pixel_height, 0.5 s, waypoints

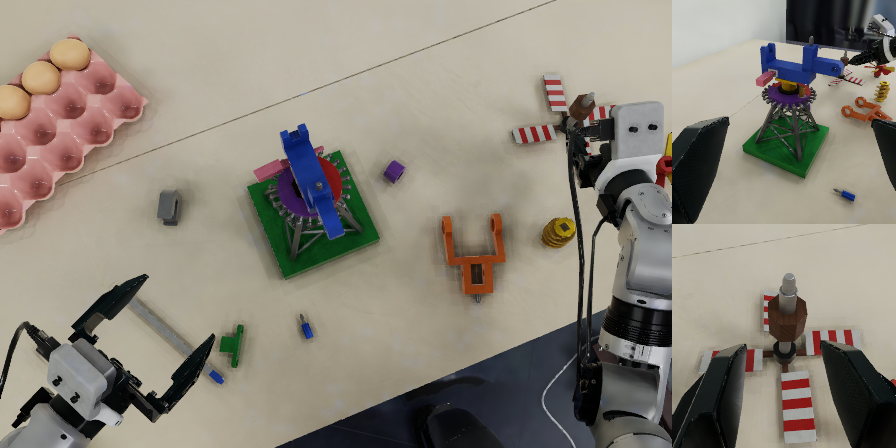R 298 757 335, -12 49 86, 99 1 13, 41. L -150 635 99, 64 6 76, 76 0 -64, 81. Camera 829, 0 96 28, 100 0 0

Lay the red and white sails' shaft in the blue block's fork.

R581110055499501499501 L171314194500500500501
